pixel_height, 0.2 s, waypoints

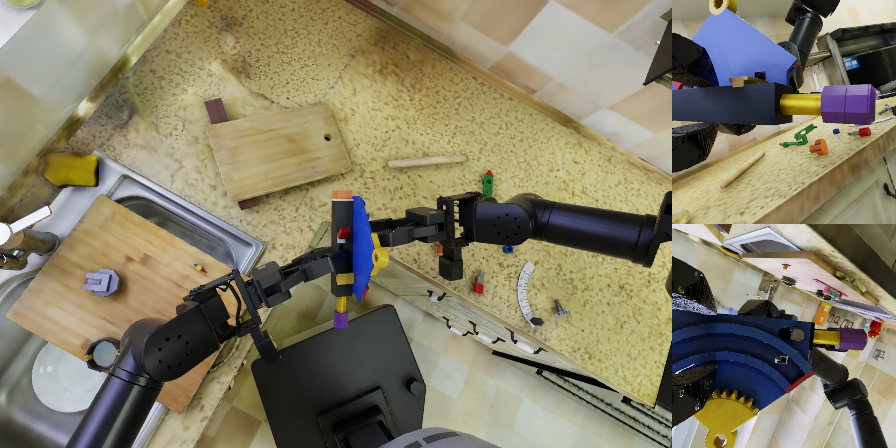R 134 614 99, -97 -11 -23, 19 -91 -36, 51. L 98 628 73, 90 6 42, -19 94 27, 32. Camera 799, 14 97 19, 99 -14 0

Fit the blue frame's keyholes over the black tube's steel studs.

R366236185499500500501 L339251171501500500468
